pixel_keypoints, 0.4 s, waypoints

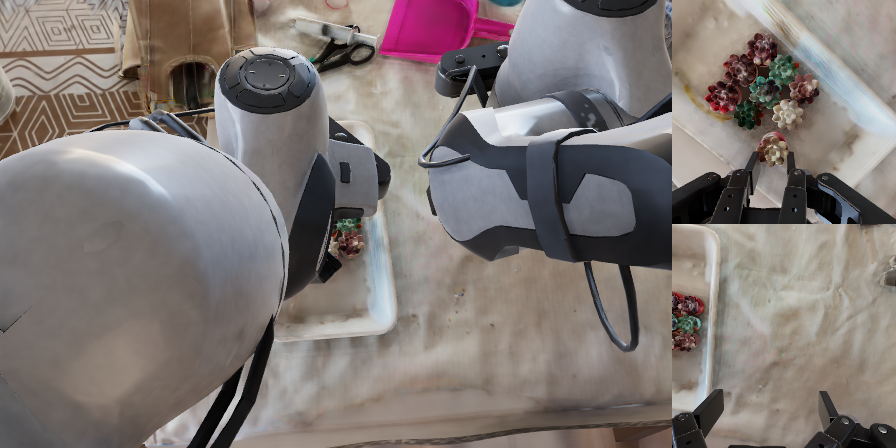R 163 -14 807, -2 40 92, 97 -20 11, 88. L -52 41 860, -1 42 91, 73 63 -28, 29. Camera 849, 2 -40 -92

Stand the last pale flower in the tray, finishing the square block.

R681398500605495500703465500 L452479516468561517444529513
